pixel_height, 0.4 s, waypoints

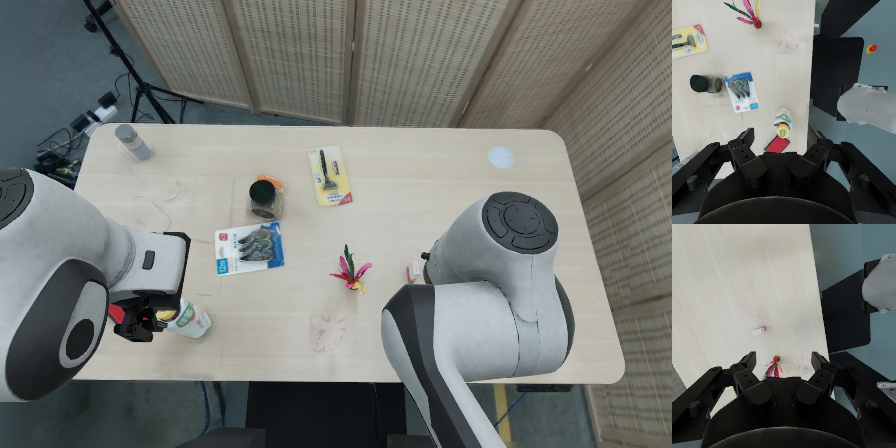R 172 637 139, -1 100 2, -25 2 -97, 85. L -257 572 116, 0 100 -1, -1 -1 -100, 85. Camera 882, 1 92 38, 100 -1 0

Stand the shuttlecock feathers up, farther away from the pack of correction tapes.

R366269168498535500500
